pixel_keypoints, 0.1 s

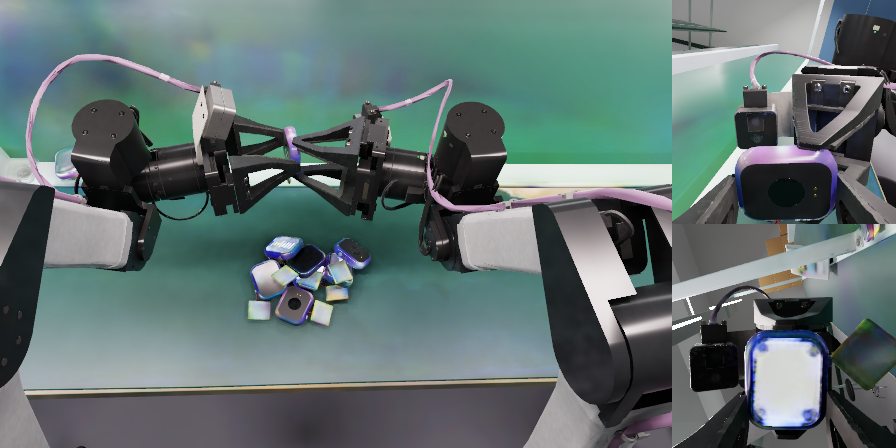R -36 -73 628, -99 -16 4, -8 68 73, 39. L -60 -81 634, 97 -19 16, 25 72 -64, 50. Camera 715, 6 -50 -86

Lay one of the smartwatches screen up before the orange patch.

R573428499469374503467427496 L341422500456432490441358509
